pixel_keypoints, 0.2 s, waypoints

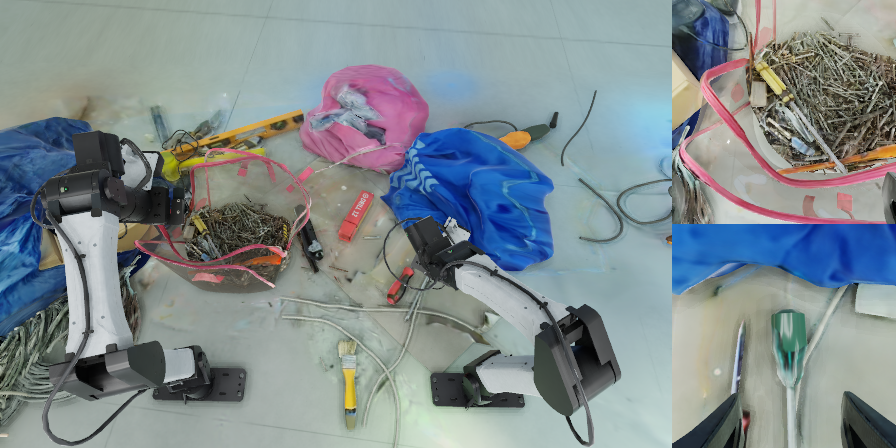R 243 92 957, 21 4 98, 86 47 -21, 51. L -348 -31 780, 2 4 100, 100 1 -2, 98. Camera 956, 0 -52 -85

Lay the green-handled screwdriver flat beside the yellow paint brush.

R601562506586545507616569504 L292469500
